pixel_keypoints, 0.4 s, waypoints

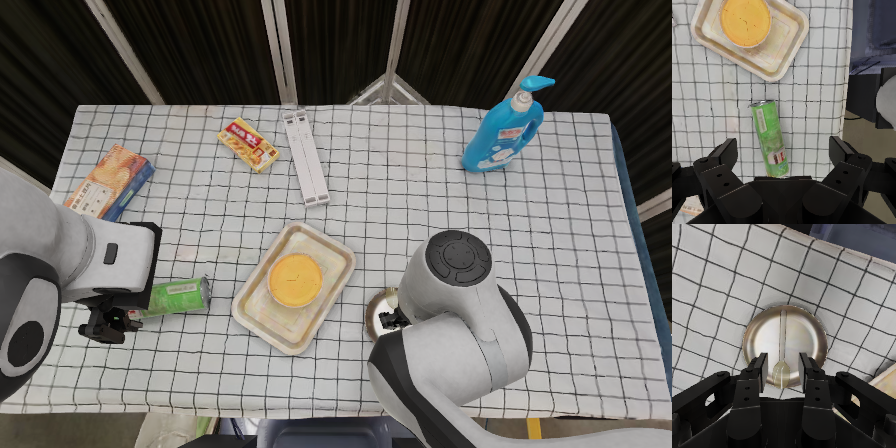R 136 170 720, 2 41 91, -95 29 -11, 30. L -274 94 557, 0 36 93, -2 93 -36, 85. Camera 863, 0 -35 -94

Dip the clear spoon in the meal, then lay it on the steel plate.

done
